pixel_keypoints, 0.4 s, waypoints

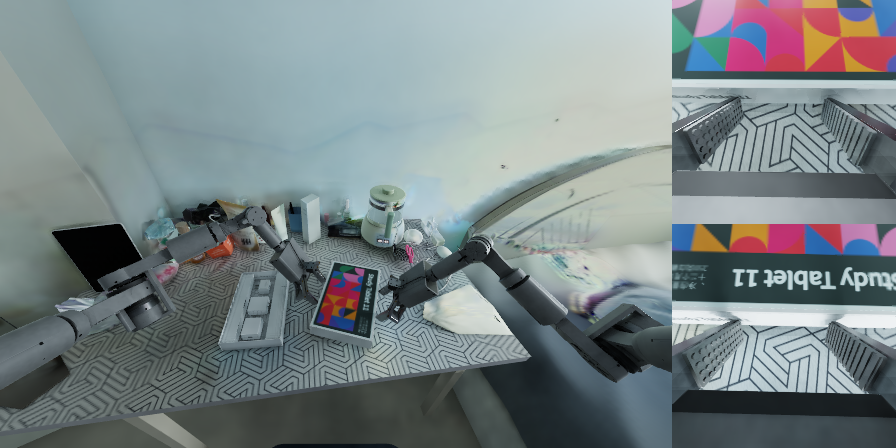R 135 250 701, -55 59 59, 24 -57 79, 81. L -52 219 737, 55 75 37, -24 57 -79, 79. Base. Camera 650, 0 -81 -58

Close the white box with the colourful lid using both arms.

R549574480521626471523585476 L433554441455614443464573462
